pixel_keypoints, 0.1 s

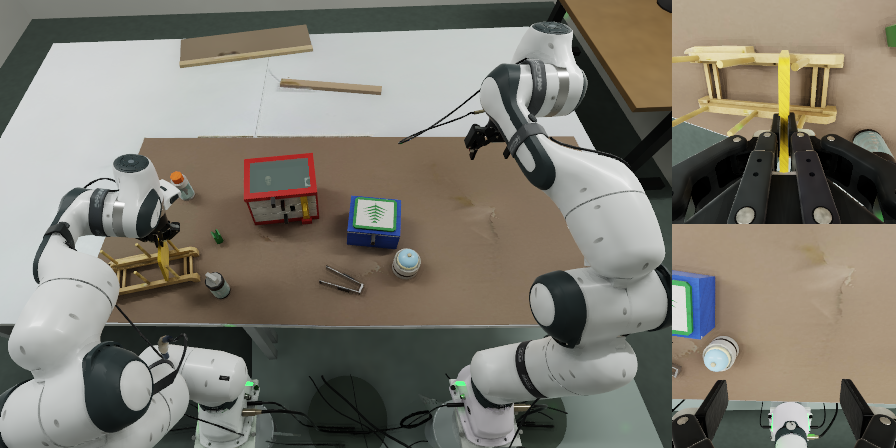R 402 -176 976, 0 56 83, 100 -3 1, 87. L -513 55 1072, -22 54 81, 95 -7 31, 9. Camera 1130, -1 -51 -86

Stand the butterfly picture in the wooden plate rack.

R667349502632402502669400502 L317494500328527499321529501
